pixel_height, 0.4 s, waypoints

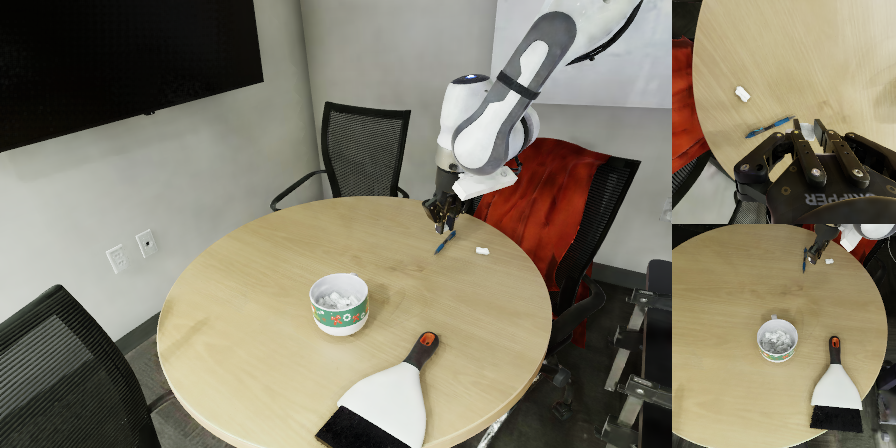R 216 474 798, -6 99 13, -90 0 -43, 25. Camera 587, -5 48 87, 100 10 0

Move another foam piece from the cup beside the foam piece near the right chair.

R485220082499519500475
